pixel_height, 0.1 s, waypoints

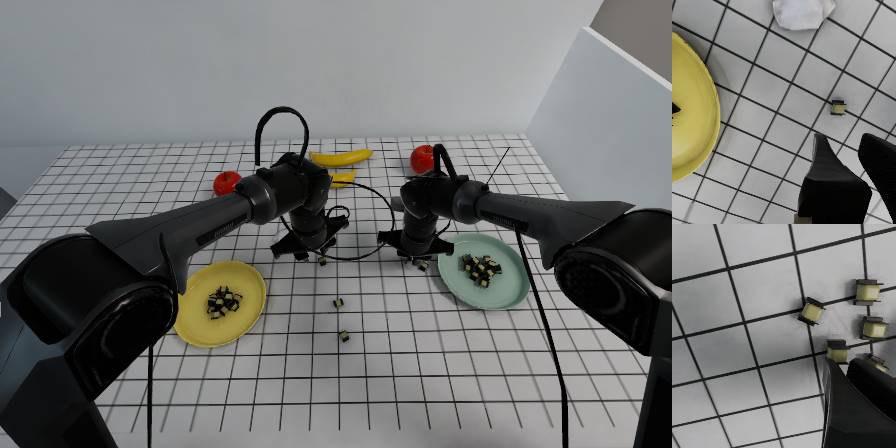R 144 559 353, 3 99 13, 97 0 -23, 12. L -59 503 335, -3 99 17, 89 -5 44, 29. Camera 583, -2 78 63, 100 3 0

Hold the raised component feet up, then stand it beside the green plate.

R409258015501500500488 L312252081500499500501
